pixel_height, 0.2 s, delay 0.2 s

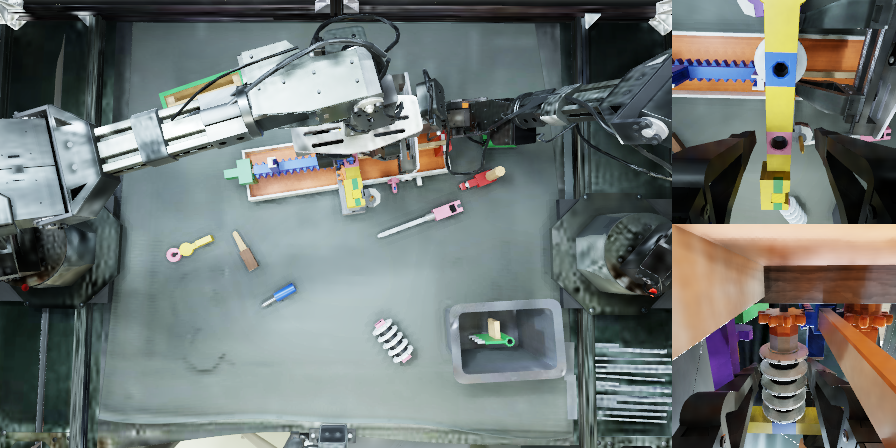R 10 624 190, -99 -2 -11, 11 0 -99, 40. L 22 562 137, 0 100 -2, 98 0 17, 46. Camera 717, 0 100 7, 100 0 0

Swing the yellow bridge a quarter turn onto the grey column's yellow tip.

R345133090500500499460 L340143244500504498501
